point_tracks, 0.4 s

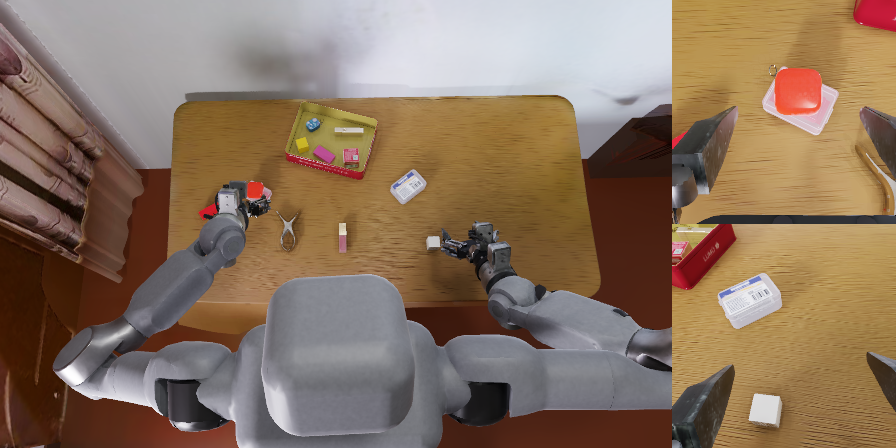R 312 6 1314, -18 -51 84, 97 -21 8, 87. L -235 -77 1391, 3 -38 92, 100 4 -2, 81. Camera 1405, 0 -31 -95
0: (478.6, 252.5, 1.212)
1: (439.0, 230.7, 1.309)
2: (479.3, 221.7, 1.318)
10: (239.5, 211.4, 1.280)
11: (267.2, 196.0, 1.391)
12: (229.8, 194.6, 1.392)

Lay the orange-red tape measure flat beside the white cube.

0: (485.4, 252.8, 1.209)
1: (445.3, 230.9, 1.307)
2: (486.1, 221.7, 1.314)
10: (239.8, 211.5, 1.281)
11: (267.3, 196.2, 1.391)
12: (230.3, 194.7, 1.392)
